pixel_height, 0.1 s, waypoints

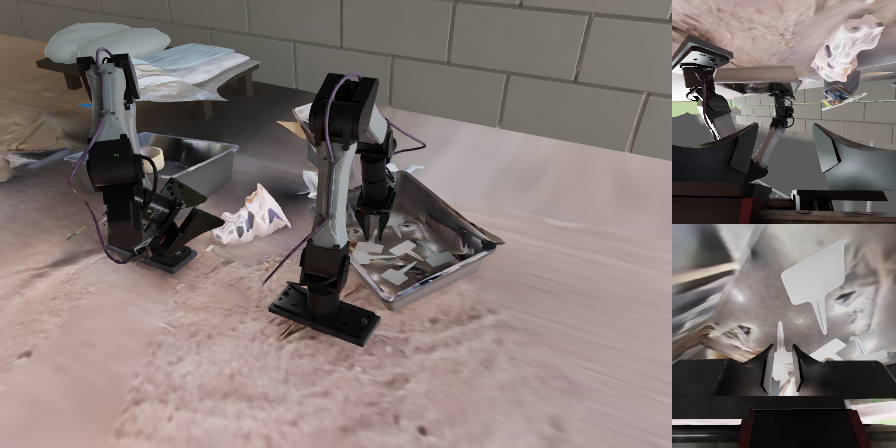R 87 752 1086, 9 99 9, 96 -6 -27, 28. L -261 593 934, 60 68 42, -52 -6 85, 87. Camera 790, 0 56 83, 100 1 0

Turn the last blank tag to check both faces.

R374232040501501499501 L207212197
